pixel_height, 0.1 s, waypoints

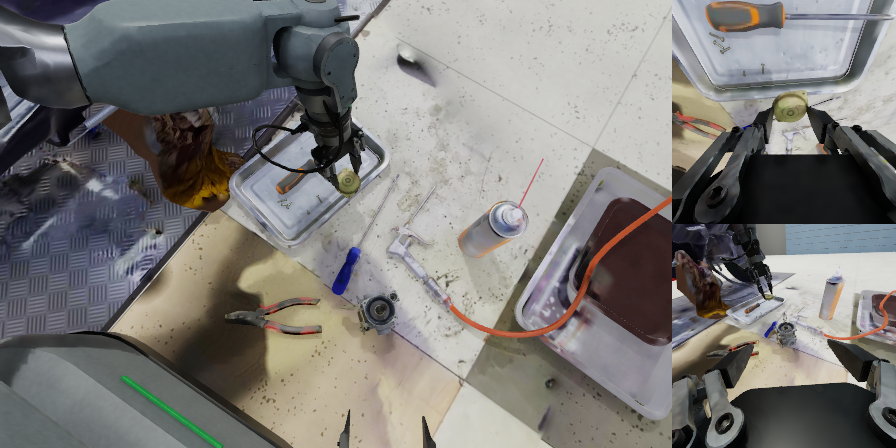R 75 572 -99, 7 42 90, 100 0 -8, 101. L 25 653 291, 18 97 -19, 76 -1 65, 46. Camera 750, 1 96 29, 100 -1 0

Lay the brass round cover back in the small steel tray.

R386413179500500500500 L339172072500495501454
